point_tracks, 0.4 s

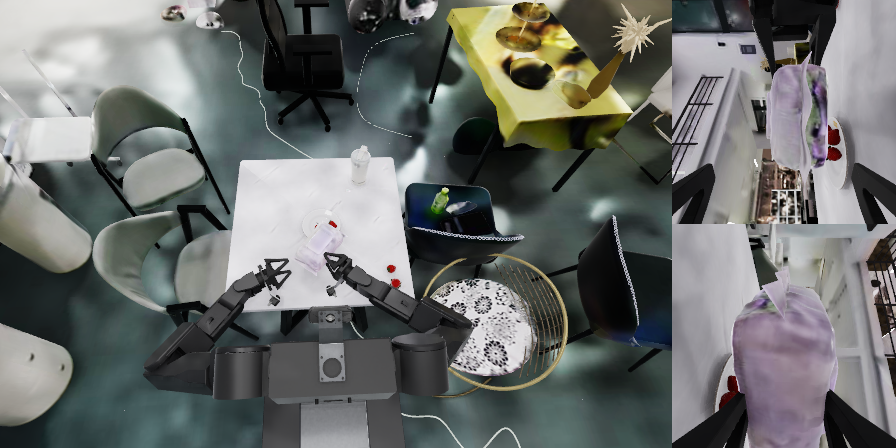R -33 124 1324, -79 -50 35, -3 -53 -85, 48. L -173 152 1288, 87 -42 27, -1 52 85, 93. Camera 1307, 1 -52 -85
0: (353.8, 276.9, 1.283)
1: (327.4, 262.7, 1.353)
2: (326.4, 254.0, 1.296)
10: (255.1, 283.2, 1.256)
11: (288.4, 273.8, 1.337)
12: (285.0, 260.3, 1.240)

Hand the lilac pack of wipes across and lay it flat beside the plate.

0: (351.8, 276.4, 1.276)
1: (324.8, 261.0, 1.337)
2: (324.3, 254.3, 1.290)
10: (255.2, 283.2, 1.256)
11: (288.5, 273.9, 1.337)
12: (285.0, 260.2, 1.240)
